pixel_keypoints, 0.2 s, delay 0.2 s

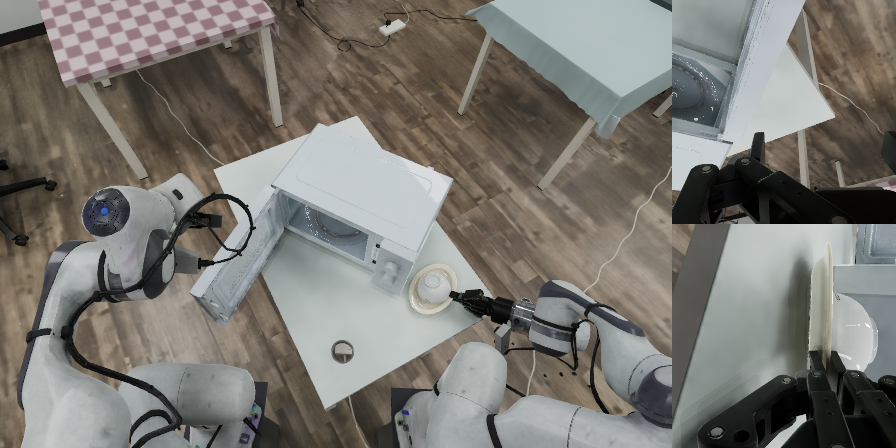R 354 216 1197, -83 -21 53, -30 -63 -72, 9. L -319 -8 906, 3 3 100, -100 -7 3, 88. Camera 1177, 2 -50 -86

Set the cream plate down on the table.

R662626499620609497620605502 L337491500336492500385497500
